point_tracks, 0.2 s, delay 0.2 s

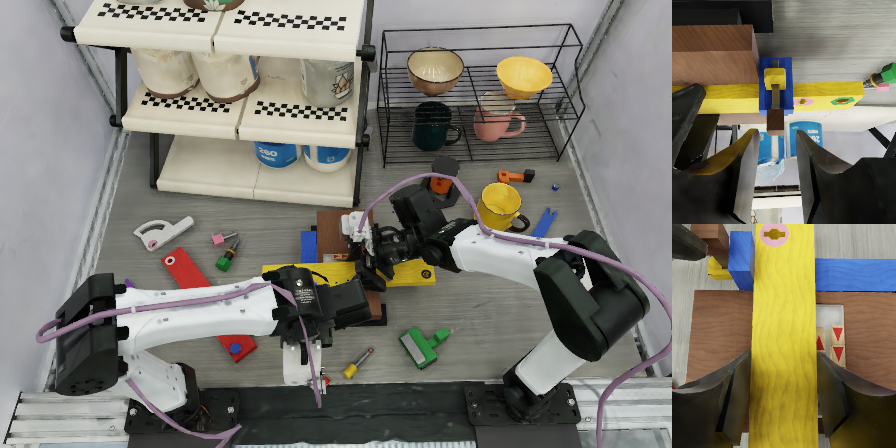R 28 94 958, -86 30 42, -4 -85 53, 50. L -52 129 883, -2 16 99, -100 3 -3, 30. Camera 953, -1 -53 -85
0: (407.0, 255.6, 0.908)
1: (351.2, 289.0, 0.939)
2: (349.3, 256.5, 0.976)
10: (304.2, 294.8, 0.765)
11: (292.9, 296.3, 0.883)
12: (320.7, 295.5, 0.884)

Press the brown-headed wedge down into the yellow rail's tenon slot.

0: (408.8, 259.8, 0.912)
1: (353.5, 284.1, 0.957)
2: (352.8, 270.9, 0.973)
10: (302.9, 295.1, 0.744)
11: (291.6, 296.1, 0.862)
12: (320.2, 295.1, 0.863)
